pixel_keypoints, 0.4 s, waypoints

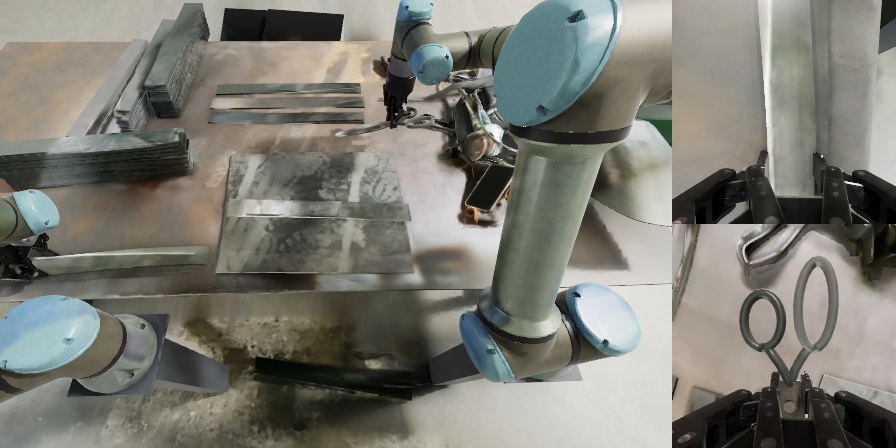R 166 -303 953, -1 50 86, 31 82 -48, 23. L -703 98 780, -1 50 86, 5 86 -50, 47. Camera 747, 1 -50 -87

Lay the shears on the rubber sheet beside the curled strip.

R546302498540350493541357504 L169526500211568513215552487
